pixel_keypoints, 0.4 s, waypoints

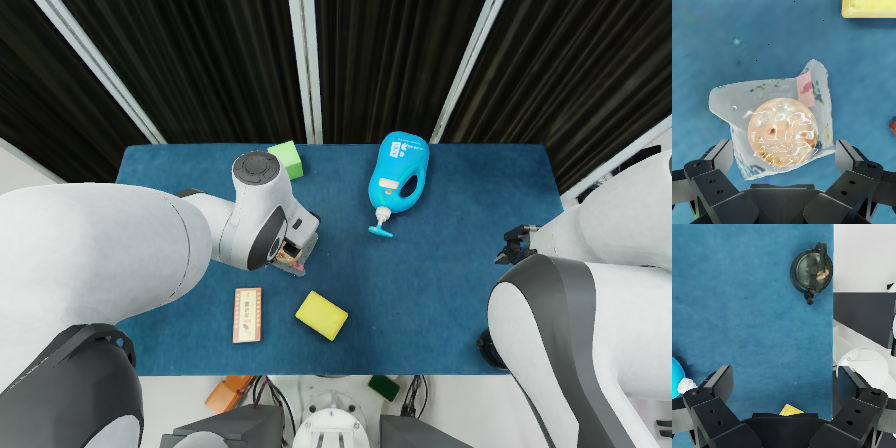R 256 100 539, -1 39 92, -6 92 -39, 85. L -120 44 833, -1 39 92, -54 77 -33, 85. Camera 835, 0 -39 -92

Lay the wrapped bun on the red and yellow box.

L443502519436560515464504518
